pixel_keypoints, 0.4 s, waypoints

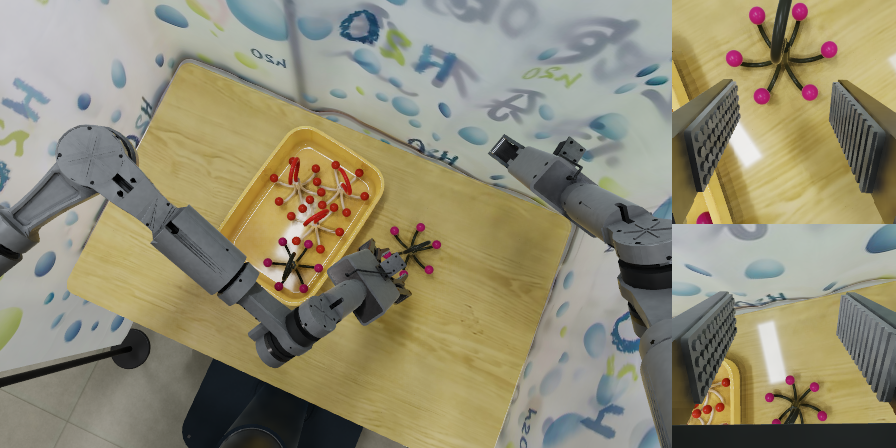R 271 -89 639, 9 -31 94, 81 57 11, 53. L 103 77 795, 38 -9 92, 56 81 -16, 48. Camera 969, 0 -16 -99

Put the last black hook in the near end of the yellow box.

R714438502662390502703435503 L550571502581571499557523498
